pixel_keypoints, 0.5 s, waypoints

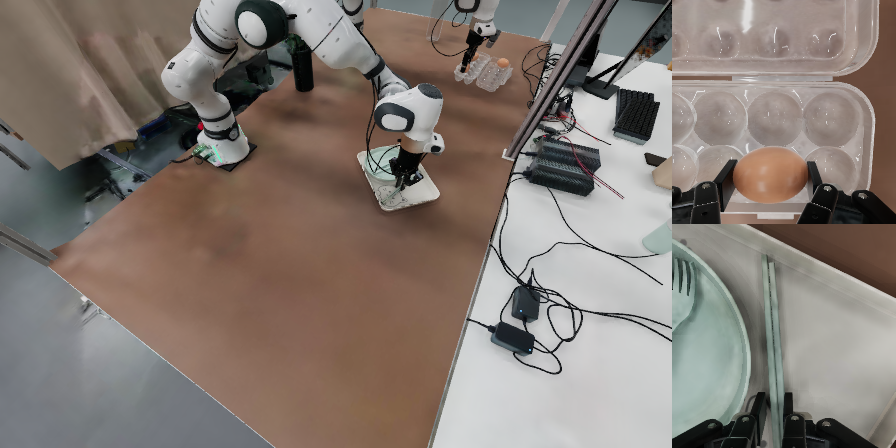R 235 -140 1024, -3 60 80, 67 61 -43, 19. L 656 -792 1437, 1 58 82, -55 69 -48, 60. Camera 778, -2 -58 -82

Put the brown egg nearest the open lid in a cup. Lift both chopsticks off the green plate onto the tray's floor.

R575386464561422470573434464 L638224491626269489632257494
